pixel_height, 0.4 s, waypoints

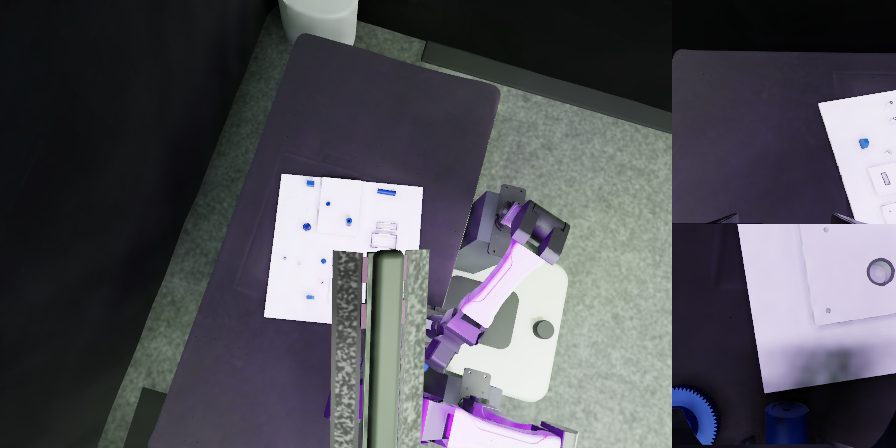R 249 1316 2, -33 94 8, 25 1 97, 48. L 21 1126 -110, -71 68 21, 28 0 96, 73. Camera 1338, 1 98 20, 100 -1 0

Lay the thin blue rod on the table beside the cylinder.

R434328051500501500499 L343383212500500500500
